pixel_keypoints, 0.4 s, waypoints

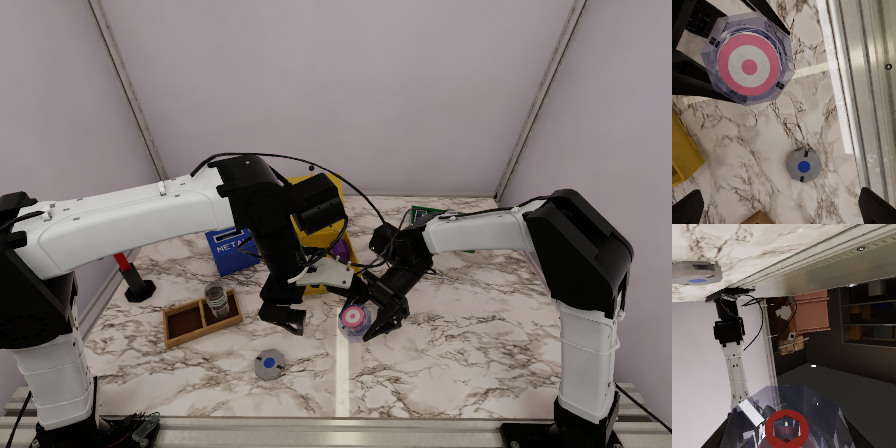R 36 183 573, -72 61 -33, 65 41 -64, 61. L -50 137 531, 21 77 61, -23 64 -73, 94. Camera 643, 2 -76 -65

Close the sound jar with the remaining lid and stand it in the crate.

R562584500512640477527660523 L426576585414681589469621536
